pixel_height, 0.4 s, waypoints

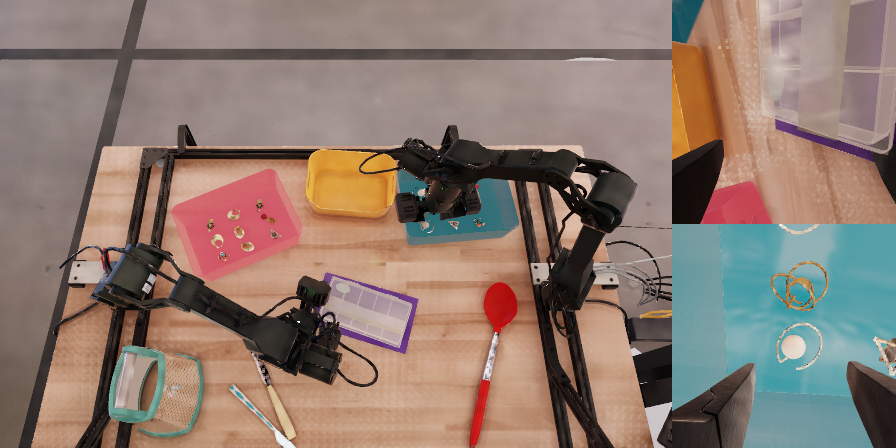R 213 1000 469, -4 100 0, 99 4 15, 47. L -36 1003 280, 34 63 70, -23 77 -59, 80. Camera 1052, 0 91 41, 100 0 0

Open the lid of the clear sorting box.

R431220046500500500499 L320300066510499496500
